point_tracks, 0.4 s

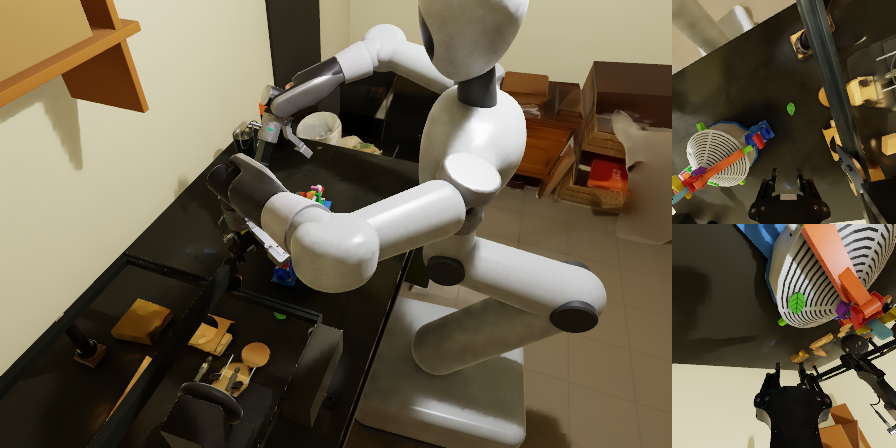R -235 -110 1271, -29 94 19, 51 32 -80, 33. L -212 74 1078, -1 59 81, -68 59 -44, 37. Camera 976, 0 -72 -69
0: (265.4, 145.7, 1.249)
1: (251.4, 183.8, 1.292)
2: (258.1, 188.4, 1.250)
10: (241.6, 225.6, 0.981)
11: (240.8, 261.6, 1.066)
12: (258.3, 247.2, 1.090)

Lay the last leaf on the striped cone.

0: (265.9, 145.9, 1.249)
1: (251.9, 184.1, 1.292)
2: (258.4, 188.5, 1.250)
10: (258.1, 252.4, 1.039)
11: (262.3, 294.7, 1.096)
12: (278.3, 280.3, 1.128)
